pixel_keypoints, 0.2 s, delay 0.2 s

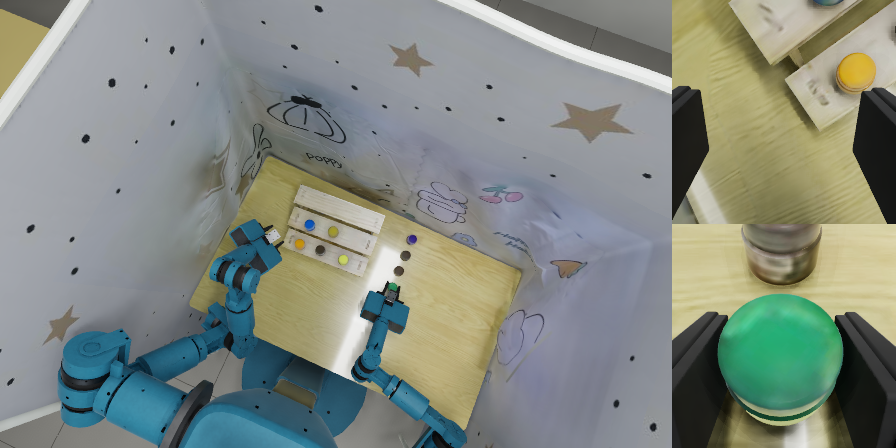R 191 218 1377, 31 -56 77, 92 39 -8, 34. L -185 37 1207, 28 -23 93, 56 83 4, 49. Camera 1416, 0 -20 -98

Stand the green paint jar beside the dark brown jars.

R548634501545588502567603500 L420534499446534499431501499
